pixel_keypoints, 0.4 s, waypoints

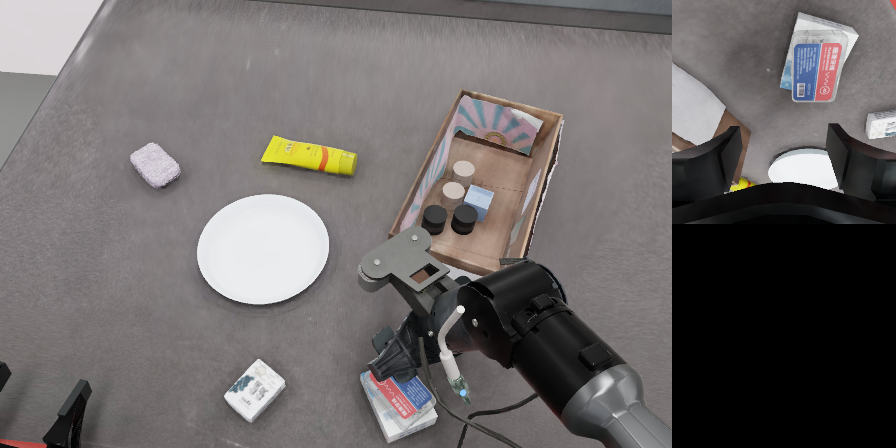R 88 124 638, -19 27 94, -82 49 -30, 76. L -312 164 597, 20 -74 64, -98 -20 7, 86. Camera 704, 0 -59 -81

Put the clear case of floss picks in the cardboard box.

R600679525595664520528735514 L144884500164713500256746500
